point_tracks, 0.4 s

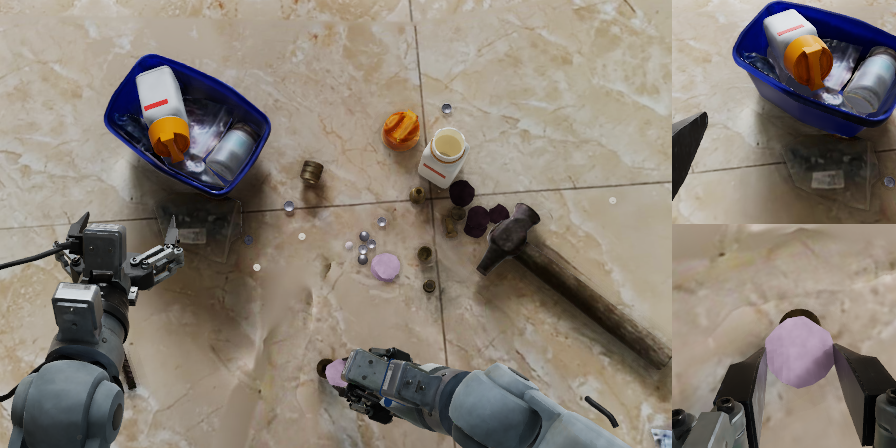R 10 200 1258, -54 -1 84, 35 -91 22, 36. L -246 -11 1136, 4 -65 76, 100 5 -1, 101. Camera 1329, 0 -23 -97
0: (397.1, 388.2, 1.157)
1: (336.1, 394.5, 1.252)
2: (350.6, 354.5, 1.264)
10: (109.4, 284.4, 1.045)
11: (181.8, 217.6, 1.136)
12: (81.1, 212.6, 1.137)

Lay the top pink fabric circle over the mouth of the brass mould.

0: (384.2, 383.3, 1.169)
1: (325.2, 389.4, 1.264)
2: (339.4, 350.8, 1.276)
